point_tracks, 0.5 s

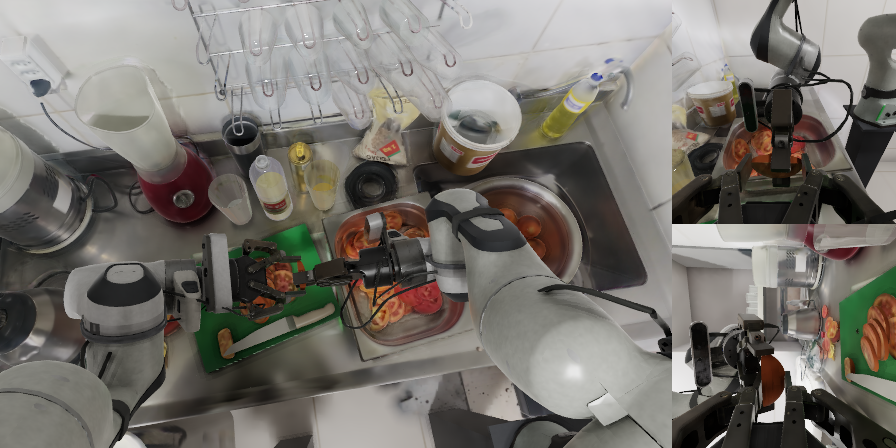R -65 104 760, -99 17 -1, 4 31 95, 25. L -69 96 751, 92 -1 40, 16 92 -35, 60. Camera 1207, 0 -35 -94
0: (364.6, 269.1, 0.762)
1: (299.2, 277.6, 0.739)
2: (302.2, 282.0, 0.782)
10: (231.4, 280.3, 0.702)
11: (301.0, 297.9, 0.737)
12: (295.4, 255.3, 0.764)

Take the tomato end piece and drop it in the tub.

0: (364.7, 269.0, 0.762)
1: (299.4, 277.4, 0.739)
2: (302.3, 281.8, 0.782)
10: (231.4, 280.1, 0.702)
11: (301.4, 301.1, 0.735)
12: (295.1, 252.4, 0.767)
